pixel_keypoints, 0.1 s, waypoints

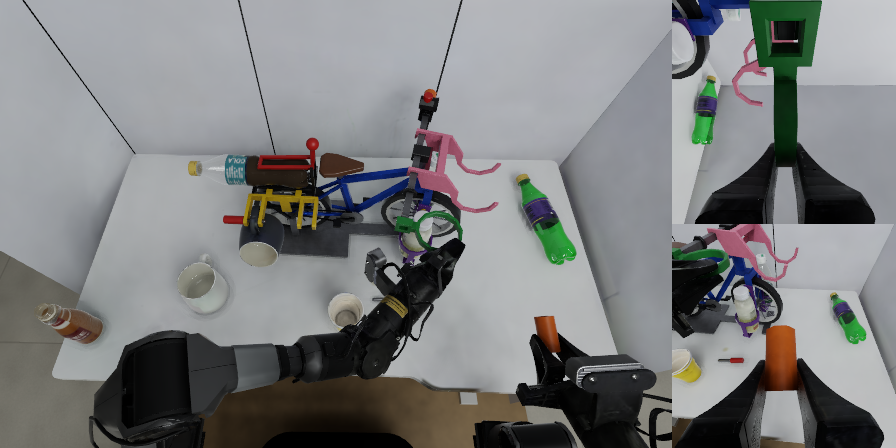R 298 169 539, -6 -54 84, 100 -7 3, 24. L 185 40 606, 70 -63 34, -2 -49 -87, 12. Camera 850, -1 -49 -87

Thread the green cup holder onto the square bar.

R767805500700680500721678500 L570607511619523518616532501
